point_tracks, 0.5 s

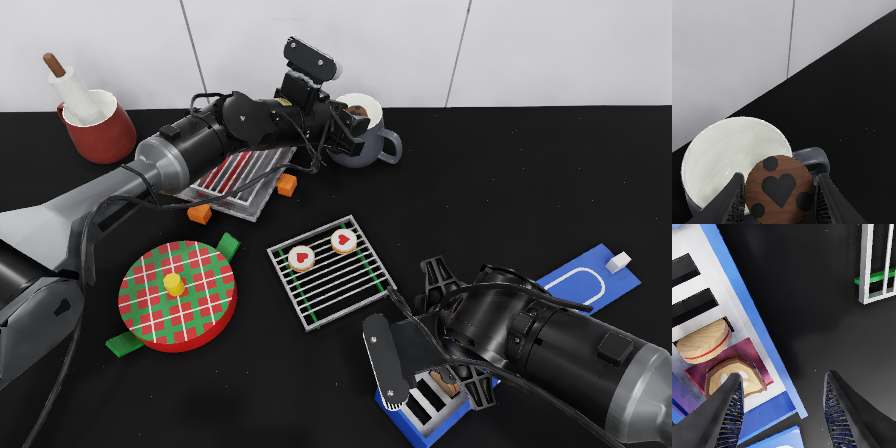R 115 119 562, 1 24 97, -30 -93 23, 40. L 21 -146 703, 63 -21 75, 70 57 -43, 36. Camera 628, 0 -56 -83
0: (467.2, 328.7, 0.446)
1: (451.2, 360.2, 0.556)
2: (432.2, 306.6, 0.569)
10: (289.5, 122.2, 0.613)
11: (366.0, 126.8, 0.691)
12: (336.8, 107.2, 0.715)

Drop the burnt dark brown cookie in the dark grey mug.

0: (433.4, 292.8, 0.503)
1: (369.0, 299.6, 0.611)
2: (388.4, 252.2, 0.617)
10: (299.3, 118.7, 0.653)
11: (367.8, 110.5, 0.730)
12: (338.6, 95.7, 0.752)
